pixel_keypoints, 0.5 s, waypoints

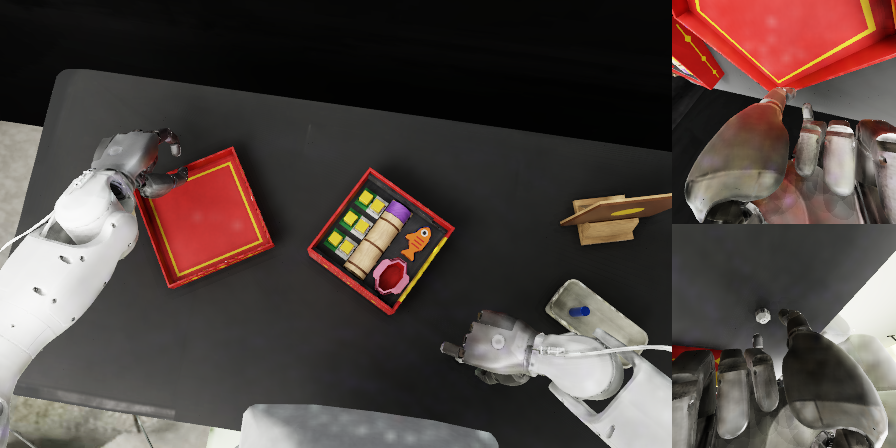R 217 220 966, -9 28 95, 75 65 -12, 46, tips -53 -67 198, -50 -122 198, -26 -77 96, -8 -80 90, 10 -87 79. L -263 -105 990, 35 3 94, -40 -90 17, 22, tips -46 80 192, -44 109 193, -25 79 99, -6 81 93, 14 87 84. Camera 1030, 0 -19 -98

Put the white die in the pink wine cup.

R651687528614678524640713525t502496499i501503500r500500500 L297392500340389500350426500t500500500i500500500
